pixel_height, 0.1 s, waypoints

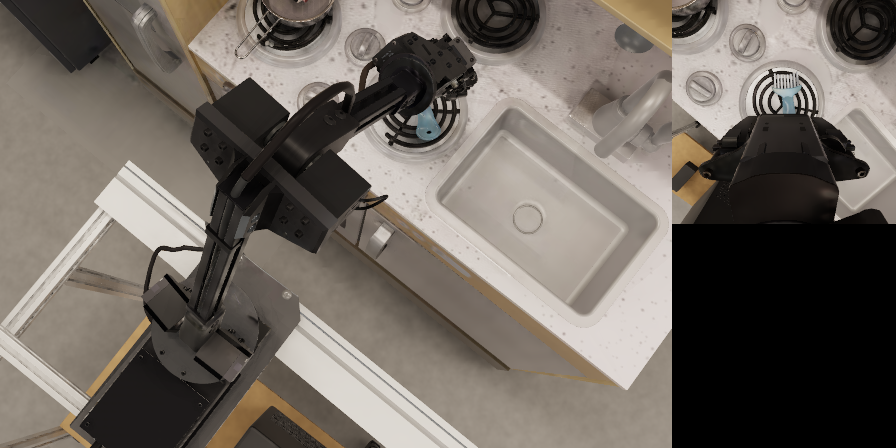R 97 739 273, 3 98 21, 99 -5 11, 50. Camera 842, 0 99 17, 100 0 0

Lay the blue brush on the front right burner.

R423092104502501498501
